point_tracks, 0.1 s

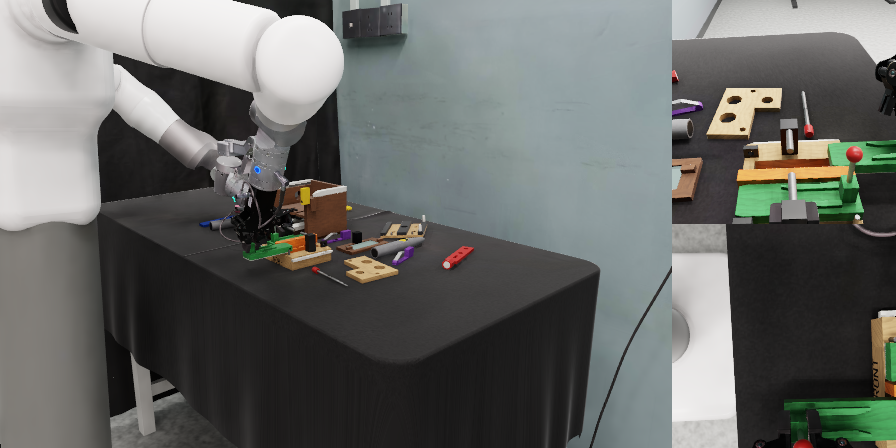R -156 36 1025, -25 80 54, 78 -16 60, 11. L -107 14 1153, 60 49 -63, -78 17 -60, 16. Camera 360, -1 -97 -26
0: (262.9, 189.3, 0.960)
1: (243.7, 245.3, 1.016)
2: (258.3, 242.2, 1.035)
10: (255.4, 203.8, 1.229)
11: (277.2, 232.5, 1.142)
12: (291.7, 229.5, 1.164)

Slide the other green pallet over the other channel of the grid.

0: (266.1, 189.3, 0.965)
1: (249.4, 244.4, 1.024)
2: (258.8, 242.5, 1.036)
10: (255.4, 203.8, 1.230)
11: (280.4, 231.8, 1.147)
12: (288.5, 230.1, 1.159)
